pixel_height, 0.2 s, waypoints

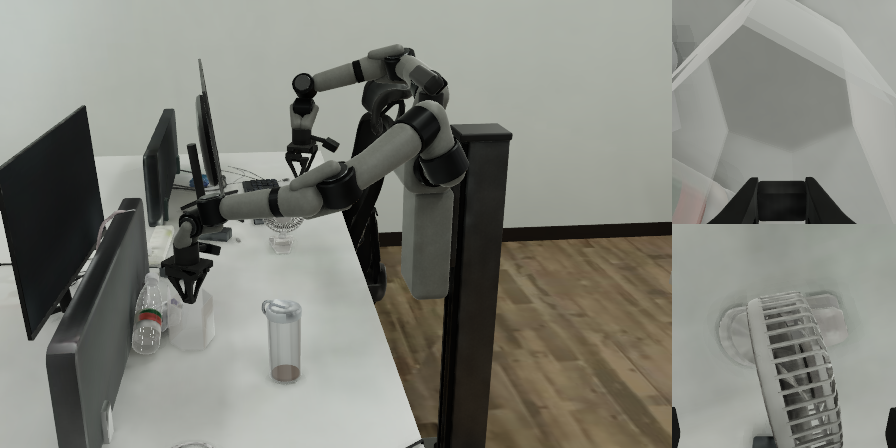R -100 624 2152, -1 100 0, -22 0 -98, 80. L -336 754 1574, -1 100 -1, 91 0 -42, 18. Base. Camera 864, 0 34 94, 100 0 0

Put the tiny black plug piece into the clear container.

R302173240500500500501 L190308085500500500495 B500500500
